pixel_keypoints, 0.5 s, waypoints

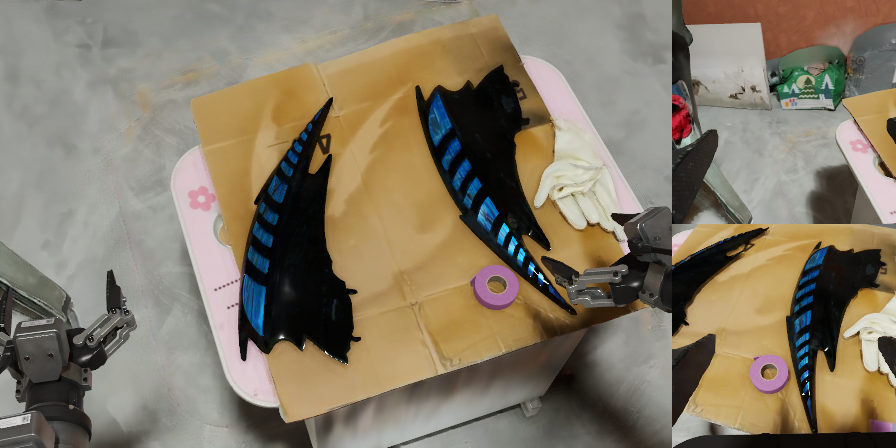R 268 15 928, -44 -31 84, 84 -48 26, 100. L -289 57 879, -18 -71 68, 98 -16 9, 100. Camera 1039, 0 -47 -88

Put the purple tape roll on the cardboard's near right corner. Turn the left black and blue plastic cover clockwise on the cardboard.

R729579556639556577736541557 L348538623420465626322452641
